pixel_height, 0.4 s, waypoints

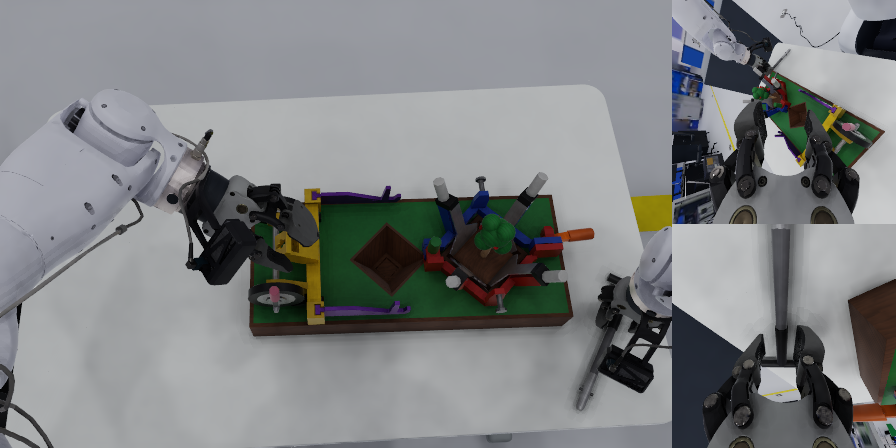R 432 999 270, 1 100 0, -88 0 48, 36. L -45 745 287, 82 46 -34, -57 68 -46, 50. Camera 1019, 0 92 39, 100 0 0

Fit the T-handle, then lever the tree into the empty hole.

R617319014501500500501 L299249274500500500501
